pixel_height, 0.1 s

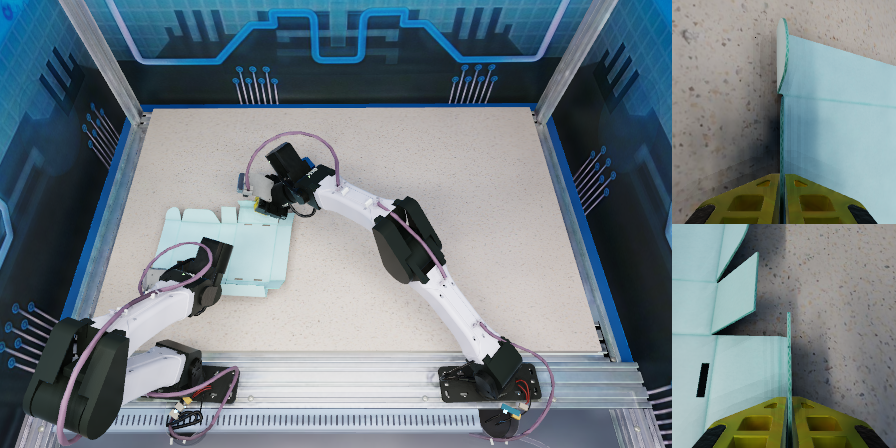R -195 905 578, -70 69 16, 6 -17 98, 2. L -342 910 387, -51 72 47, 5 -52 85, 2. Camera 940, 0 87 50, 100 0 0

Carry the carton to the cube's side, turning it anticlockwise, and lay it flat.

R258207032499501499498 L187277030500500499498
